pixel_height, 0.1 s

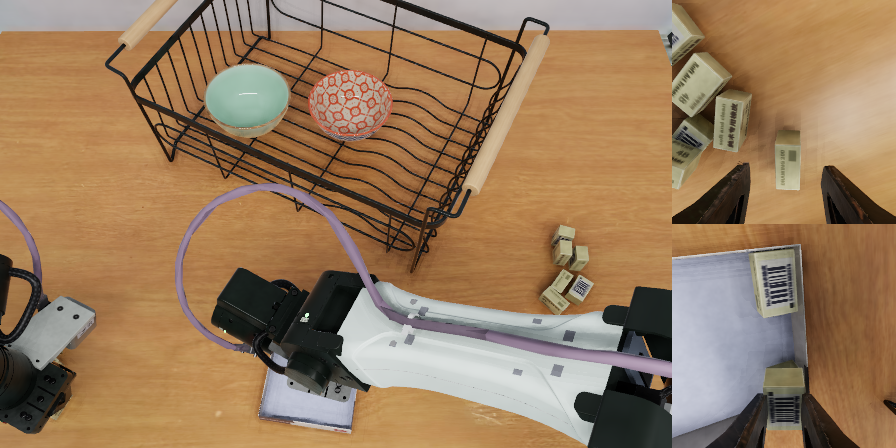R -2 672 223, 5 93 36, 25 -36 90, 19. L -323 675 166, -1 99 13, 90 6 -43, 40. Camera 721, 0 87 49, 100 0 0

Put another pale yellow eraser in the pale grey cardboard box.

R318335047507489499493 L047388046501500500501
